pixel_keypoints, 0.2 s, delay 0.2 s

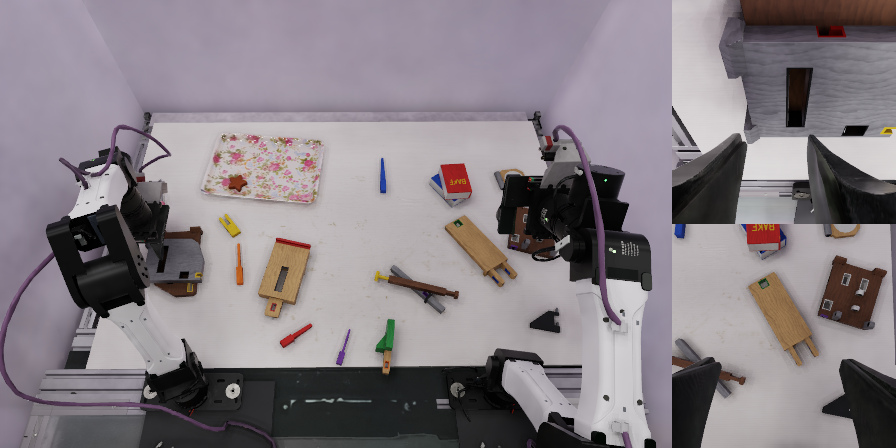R 338 -21 790, -1 -37 93, 100 -1 0, 86. L -413 63 993, -1 51 86, 100 -1 2, 47. Camera 952, 0 -53 -85

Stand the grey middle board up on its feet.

L294500496329540498296539497
